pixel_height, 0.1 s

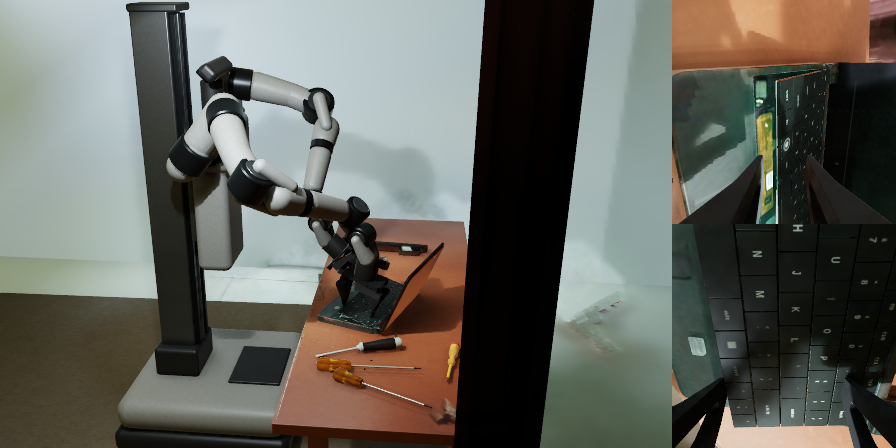R 57 783 1542, -16 98 8, 88 18 -45, 74. L 79 767 1707, 73 66 -19, 59 -75 -30, 27. Camera 823, 0 34 94, 100 0 0

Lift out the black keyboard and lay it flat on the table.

R358310033499500500493 L365274056500500500499
